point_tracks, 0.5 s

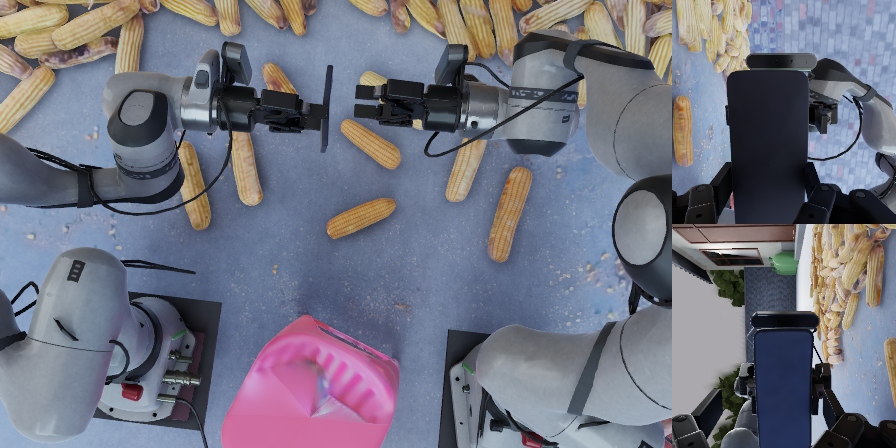R 32 -201 1018, -100 -9 1, -1 16 99, 84. L -22 -174 1024, 99 11 -2, 0 -15 -99, 61. Camera 1304, 0 -15 -99
0: (428.5, 107.7, 1.018)
1: (356.8, 89.4, 0.967)
2: (354.4, 111.9, 1.070)
10: (250.5, 110.4, 1.026)
11: (322.1, 110.0, 0.984)
12: (323.3, 125.6, 1.064)

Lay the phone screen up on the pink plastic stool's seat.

0: (428.4, 109.4, 1.025)
1: (357.1, 89.9, 0.976)
2: (355.1, 112.1, 1.078)
10: (251.1, 111.2, 1.026)
11: (323.0, 115.6, 1.004)
12: (323.5, 123.5, 1.044)
